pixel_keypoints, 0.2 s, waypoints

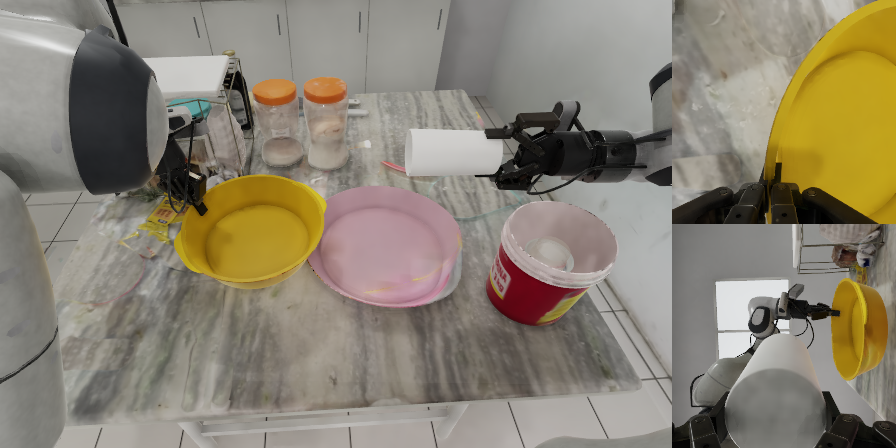R 248 -119 649, -100 0 2, 1 70 71, 73. L -296 -33 837, 33 74 59, 87 1 -49, 4. Camera 717, -1 -70 -72

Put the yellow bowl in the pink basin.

R716396500650376523641414479 L351398476384469479378469475
